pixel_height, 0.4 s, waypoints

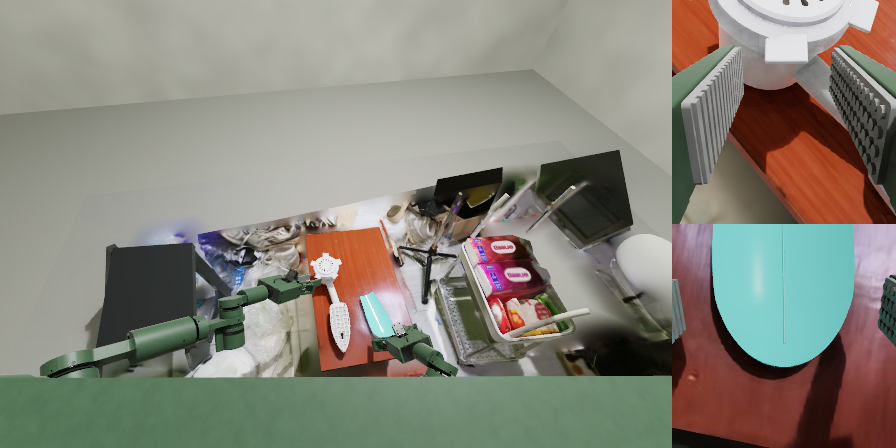R 170 965 307, -18 86 48, 94 0 35, 83. L -77 908 467, 52 67 52, 82 -23 -53, 40. Base. Camera 1010, 0 79 62, 100 0 0

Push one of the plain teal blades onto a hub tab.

R386334022502499498495 L313280101500500500502 B500500500
